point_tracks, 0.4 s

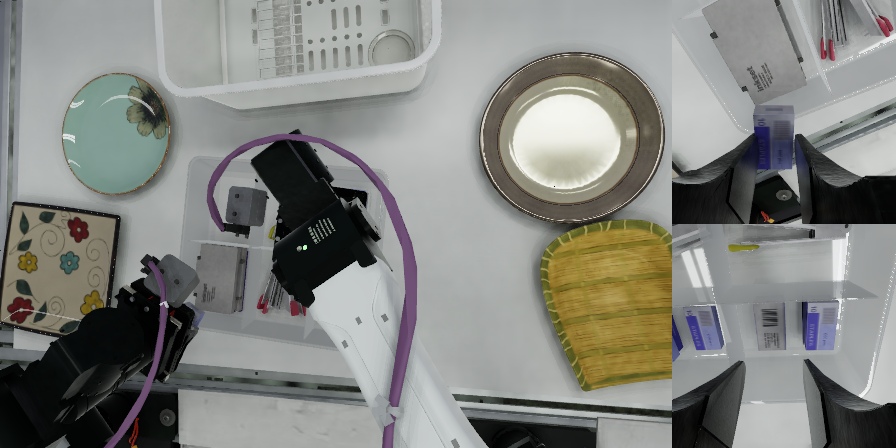R 4 6 634, -16 -3 99, 14 -99 0, 45. L -203 130 631, 37 -31 87, 84 51 -18, 27. Camera 707, -20 -2 -98
0: (358.3, 232.0, 0.516)
1: (335.9, 252.6, 0.634)
2: (342.7, 203.7, 0.634)
10: (110.9, 376.4, 0.526)
11: (196.6, 332.8, 0.627)
12: (168.4, 313.2, 0.636)

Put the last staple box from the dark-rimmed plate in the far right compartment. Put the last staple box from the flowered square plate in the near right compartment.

0: (496.6, 270.5, 0.439)
1: (419.2, 280.1, 0.554)
2: (445.9, 209.2, 0.550)
10: (184.3, 341.3, 0.516)
11: (261.8, 319.2, 0.616)
12: (249.1, 294.1, 0.620)
